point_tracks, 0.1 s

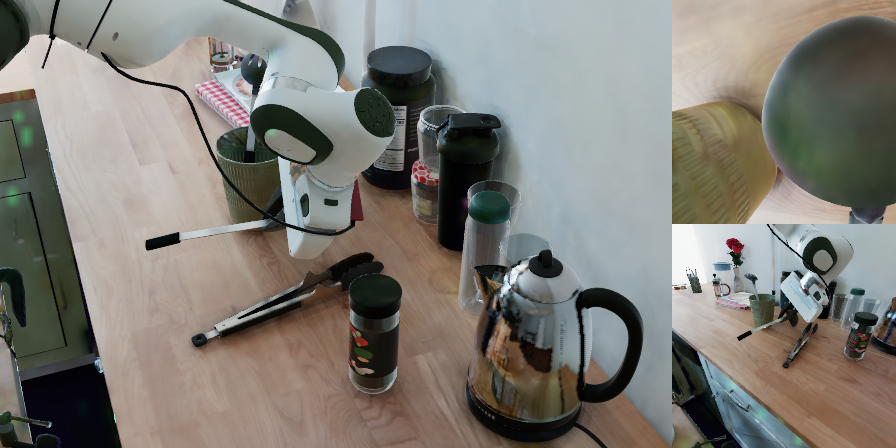R -103 -3 1403, -45 41 79, 13 91 -40, 13. Camera 893, 0 -81 -58
0: (302.9, 187.9, 1.308)
1: (269.4, 212.5, 1.410)
2: (271.5, 231.4, 1.397)

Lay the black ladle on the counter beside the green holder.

0: (301.8, 193.7, 1.314)
1: (271.2, 220.5, 1.415)
2: (272.3, 232.1, 1.407)
